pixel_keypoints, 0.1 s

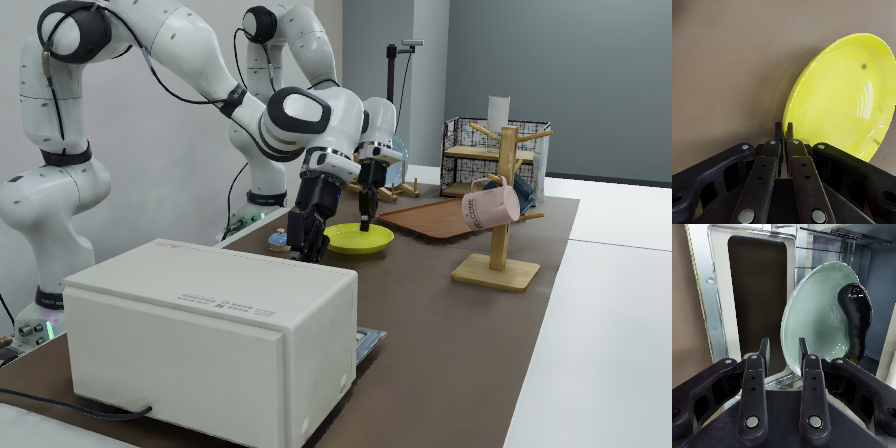R -65 82 1091, -24 92 -29, -33 -36 -87, 32. L 75 8 1653, -14 97 -18, -26 -21 -94, 5. Camera 537, 0 -95 -30

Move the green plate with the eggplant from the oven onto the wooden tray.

R479484499465586497456574501 L535440501528505503530508498
